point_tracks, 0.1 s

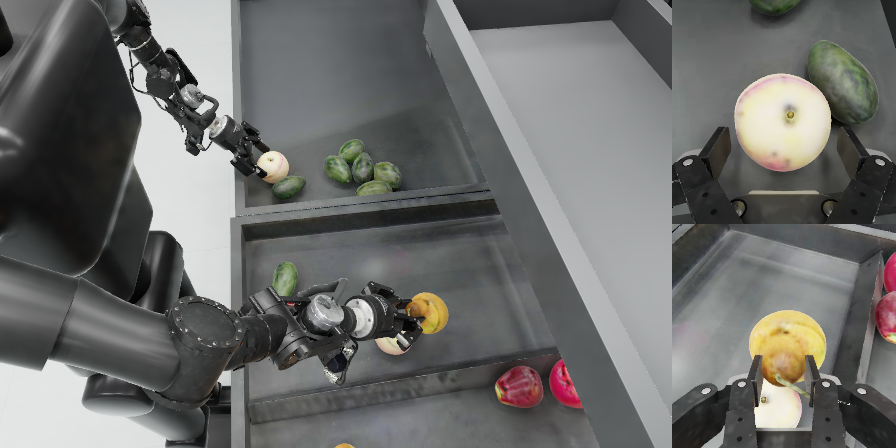R 143 166 915, 65 8 75, 51 69 -52, 36. L -184 -160 1290, 63 47 62, 1 79 -61, 87. Camera 984, 0 -61 -79
0: (374.5, 316.5, 0.824)
1: (403.6, 301.0, 0.929)
2: (421.3, 324.4, 0.900)
10: (232.1, 137.4, 1.215)
11: (265.0, 178.5, 1.257)
12: (268.0, 149.7, 1.323)

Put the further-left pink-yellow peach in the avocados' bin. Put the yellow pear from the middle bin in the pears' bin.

0: (374.5, 320.0, 0.831)
1: (409.0, 311.6, 0.927)
2: (415.2, 319.9, 0.916)
10: (230.6, 133.4, 1.207)
11: (262.5, 176.1, 1.247)
12: (267.8, 146.8, 1.312)
